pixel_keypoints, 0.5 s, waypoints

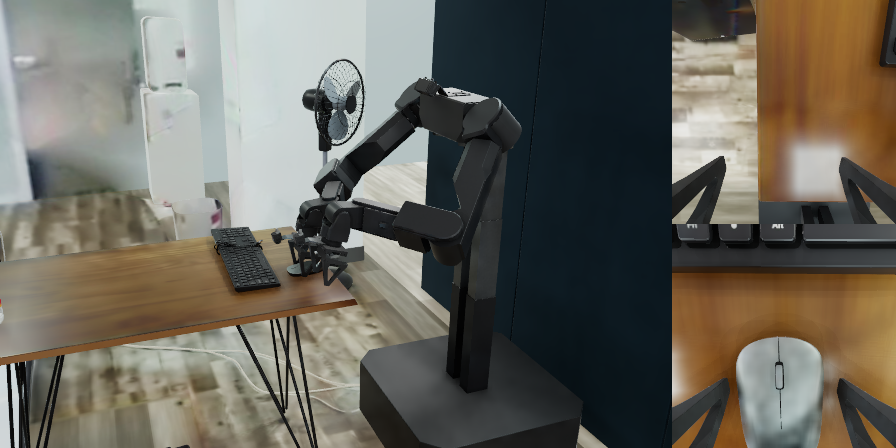R -103 128 1923, -20 94 27, -33 -32 89, 84. L -37 135 1742, -26 93 24, -34 -32 88, 89. Camera 795, 0 -94 -34

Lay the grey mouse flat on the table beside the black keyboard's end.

R470474507467542505456523508 L494506520476556521489581519
